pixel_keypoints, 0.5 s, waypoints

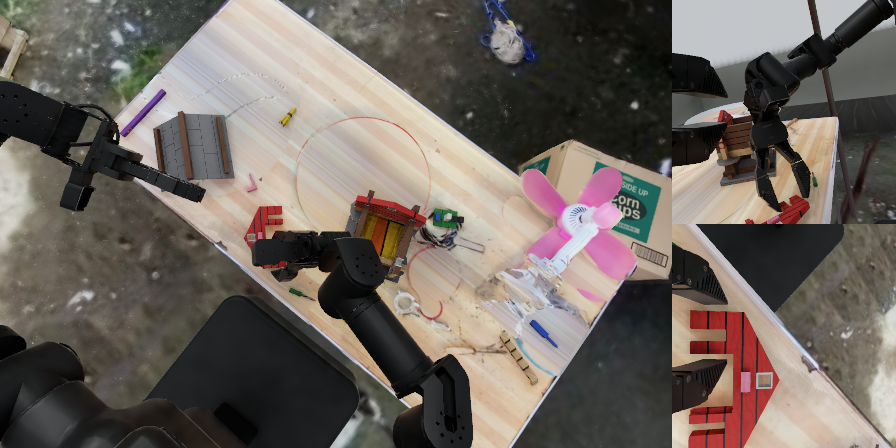R -143 82 966, -50 20 85, -10 -98 17, 59. L -263 -57 752, 91 39 14, -12 -7 99, 26. Camera 985, 0 -18 -98

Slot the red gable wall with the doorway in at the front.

R461540500441561505441542496 L298416500363455496358455504
